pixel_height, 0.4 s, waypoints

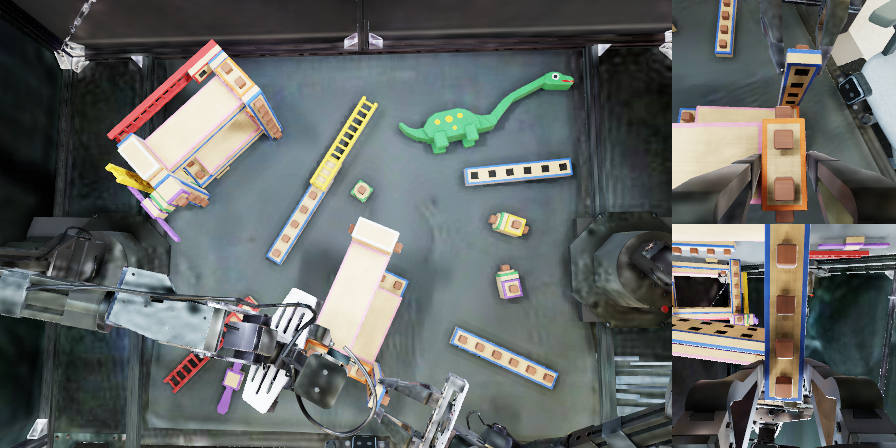R 26 694 -182, -90 9 43, -43 1 -90, 31. L -57 659 -123, 48 83 -30, -41 -9 -91, 31. Camera 862, -6 99 10, 100 6 0

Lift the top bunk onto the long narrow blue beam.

R380395168499501500469 L330372201505520486469
